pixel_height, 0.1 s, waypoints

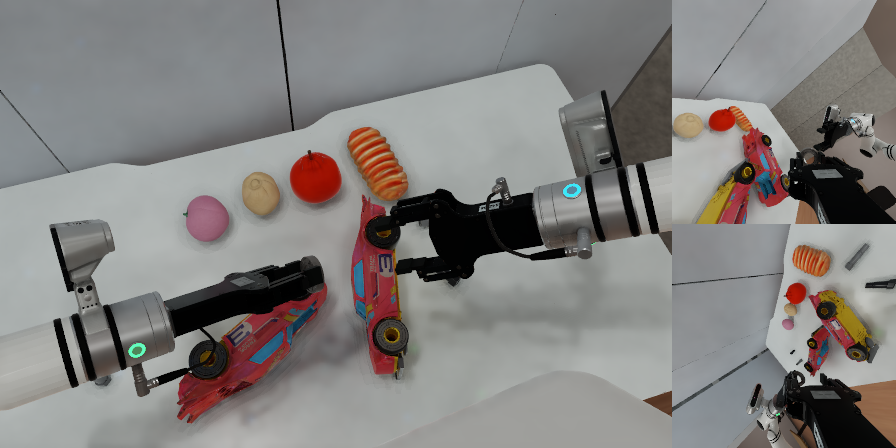R 64 479 218, -85 53 6, 42 72 -55, 49. L -37 500 195, 85 31 44, 50 -74 -45, 37. Camera 748, 0 89 45, 100 0 0

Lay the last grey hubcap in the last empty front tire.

R430237253520489475501 L292282222500498536463
